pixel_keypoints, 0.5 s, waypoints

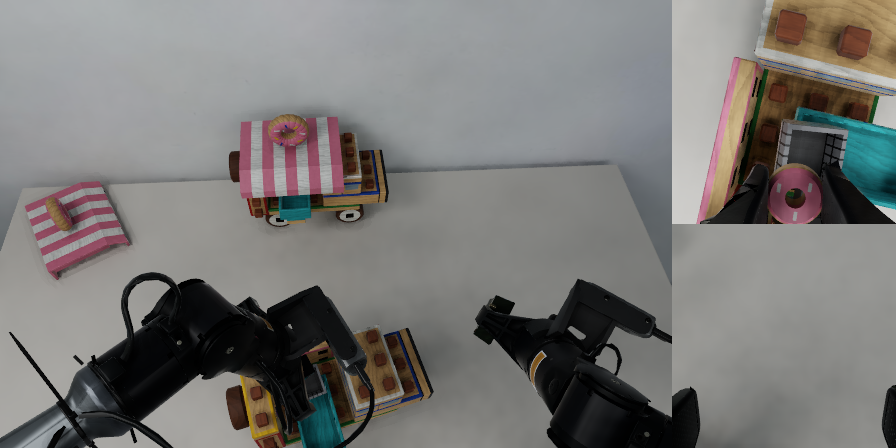R 228 123 619, 9 -13 99, 88 48 -2, 78. L -46 169 612, 28 38 88, 50 72 -48, 22. Camera 800, 0 -54 -84

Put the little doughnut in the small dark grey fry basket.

R717709500648620500722680500 L427703498473731509465710491
